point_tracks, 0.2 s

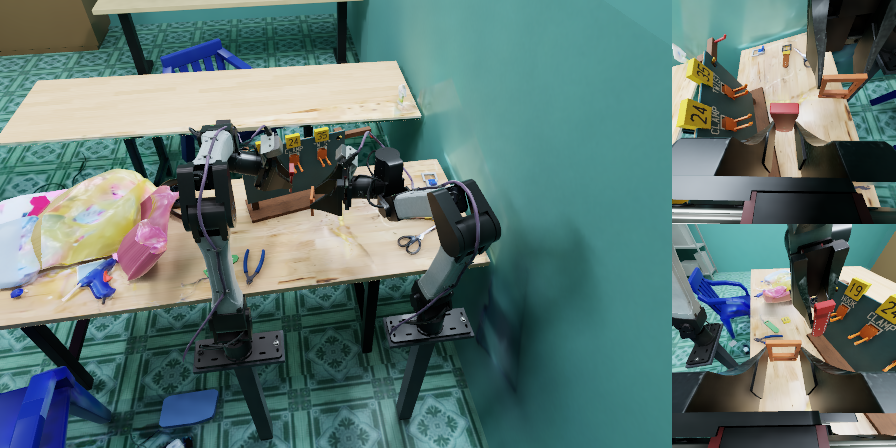R -50 -68 1110, -100 -2 4, 4 -73 68, 49. L -126 -119 1166, 92 12 36, 9 85 -52, 29. Camera 974, 0 -70 -72
0: (363.9, 197.8, 1.105)
1: (315.0, 206.8, 1.086)
2: (317.0, 187.7, 1.133)
10: (242.7, 171.5, 1.123)
11: (288.6, 186.6, 1.153)
12: (288.0, 171.7, 1.179)

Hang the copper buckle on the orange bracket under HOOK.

0: (360.1, 193.4, 1.085)
1: (310.7, 196.6, 1.056)
2: (312.1, 179.6, 1.092)
10: (258.9, 177.8, 1.136)
11: (302.9, 195.1, 1.158)
12: (303.7, 184.8, 1.180)
